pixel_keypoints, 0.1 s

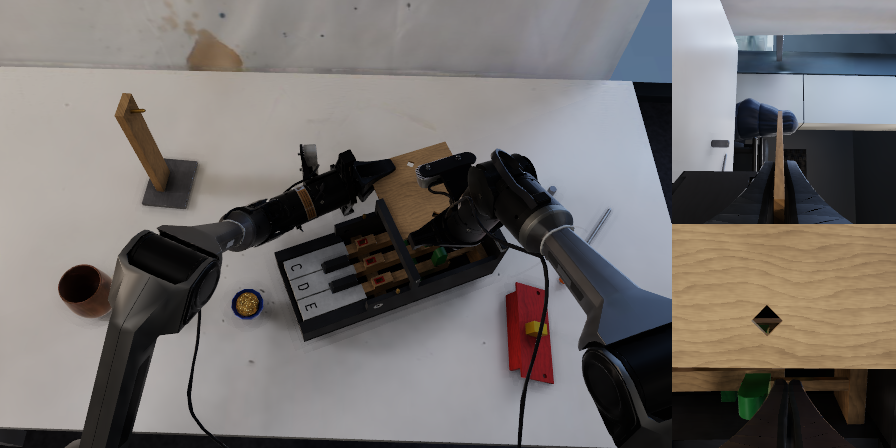R 178 21 838, -5 31 95, 95 -29 14, 0. L 80 -90 896, 90 -39 19, -1 -45 -89, 4. Camera 875, 0 -46 -89

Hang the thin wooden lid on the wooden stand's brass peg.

R639482500610524500622518500 L469440512532387520532397515
